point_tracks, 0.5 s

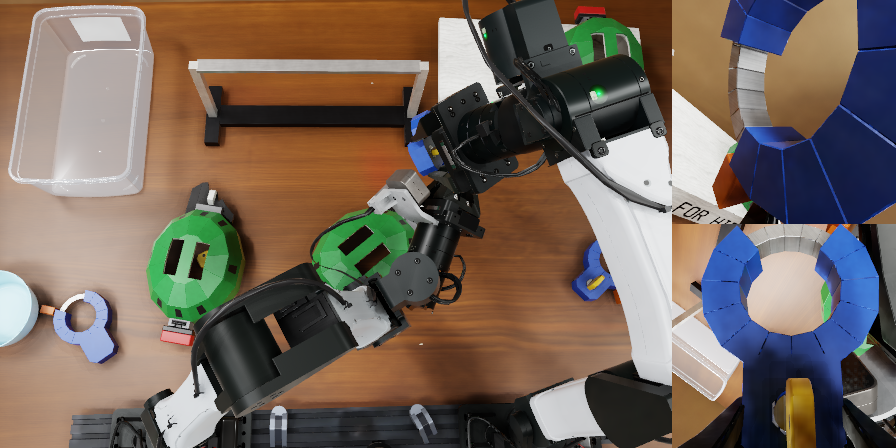R 108 -82 663, -44 9 89, 47 87 14, 42. L 169 -77 753, 36 -92 11, 45 7 -89, 8. Camera 894, 0 -31 -95
0: (500.6, 129.6, 0.556)
1: (416.8, 130.2, 0.659)
2: (440.4, 177.8, 0.668)
10: (432.4, 249.9, 0.740)
11: (470.6, 165.5, 0.740)
12: (456.9, 166.0, 0.765)

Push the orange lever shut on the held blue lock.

0: (503.8, 125.9, 0.555)
1: (427.7, 140.9, 0.660)
2: (435.4, 156.0, 0.664)
10: (424.0, 277.9, 0.734)
11: (460.3, 192.4, 0.739)
12: (446.7, 192.8, 0.764)
